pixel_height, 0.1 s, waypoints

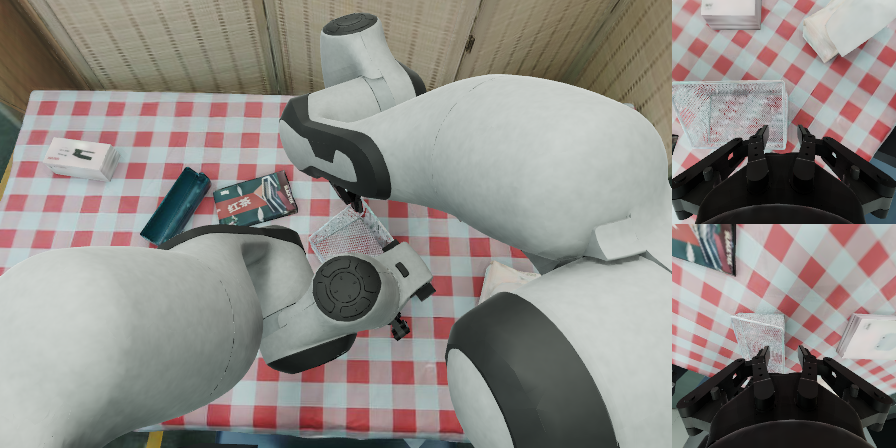R 54 738 358, 13 96 -26, 83 4 55, 45. L 75 777 177, 21 96 17, 56 2 -83, 45. Camera 869, -1 92 38, 100 1 0

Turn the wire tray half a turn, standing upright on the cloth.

R367204111501502500499 L380305071501501500499
